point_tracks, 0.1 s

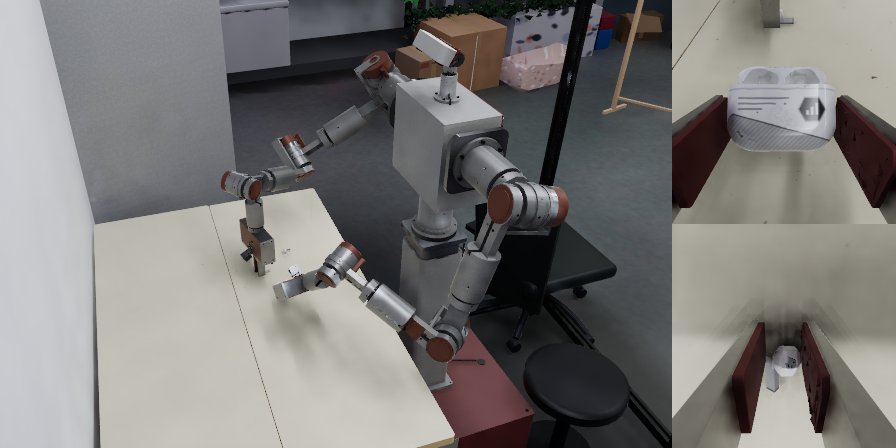R -239 145 2050, 0 83 56, -52 -48 70, 18. L -132 182 1890, -38 17 91, 86 -29 42, 53. Camera 1290, 0 -83 -56
0: (257.1, 239.1, 1.982)
1: (262.6, 273.3, 2.036)
2: (257.2, 266.9, 2.063)
10: (304.6, 283.0, 1.781)
11: (301.8, 282.5, 1.905)
12: (279.3, 290.8, 1.875)

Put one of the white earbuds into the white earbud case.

0: (257.1, 239.1, 1.982)
1: (262.2, 272.9, 2.038)
2: (257.6, 267.4, 2.061)
10: (304.8, 281.8, 1.783)
11: (295.9, 283.2, 1.899)
12: (285.8, 286.9, 1.885)
